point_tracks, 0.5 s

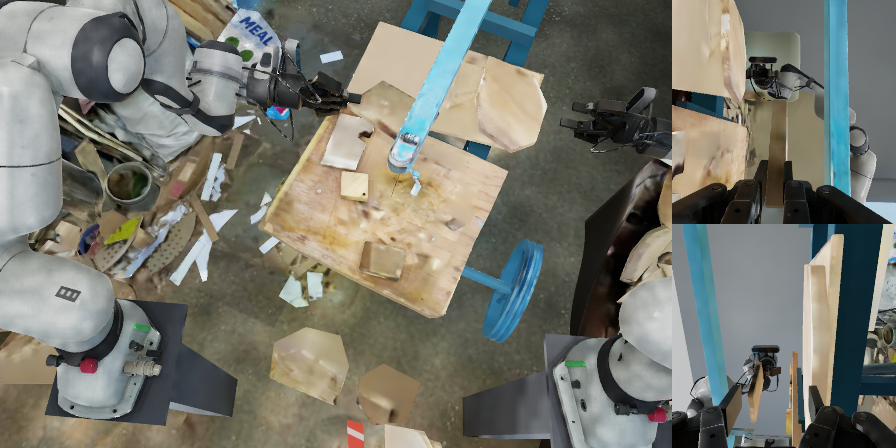R 546 -255 1234, -96 -26 7, -3 36 93, 60. L 41 -263 1132, 99 17 -5, 2 -38 -92, 16. Camera 1057, 1 -38 -92
0: (621.3, 127.5, 1.226)
1: (577.6, 104.9, 1.197)
2: (562.5, 124.0, 1.272)
10: (300.0, 92.7, 1.138)
11: (355.4, 96.2, 1.116)
12: (354.5, 106.2, 1.149)

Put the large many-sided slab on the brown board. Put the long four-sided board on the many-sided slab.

0: (582.8, 120.8, 1.139)
1: (532.6, 102.3, 1.111)
2: (520.7, 123.8, 1.185)
10: (340.3, 80.6, 1.163)
11: (394.3, 88.9, 1.144)
12: (393.2, 94.5, 1.162)
